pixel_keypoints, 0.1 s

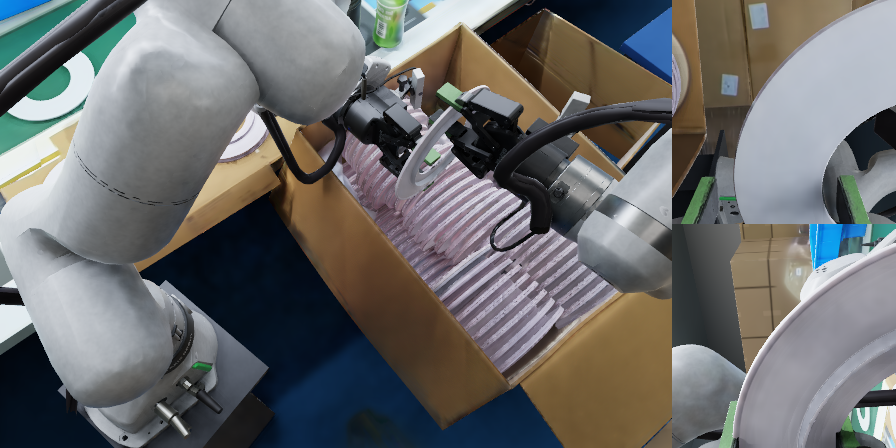R 141 -154 677, -73 -62 28, -1 42 91, 49. L 147 -82 808, 66 67 -35, -3 -44 -90, 69. Camera 863, 0 -42 -91

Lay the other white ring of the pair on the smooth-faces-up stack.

R682405500609314527605336474 L546359496606399494597447499
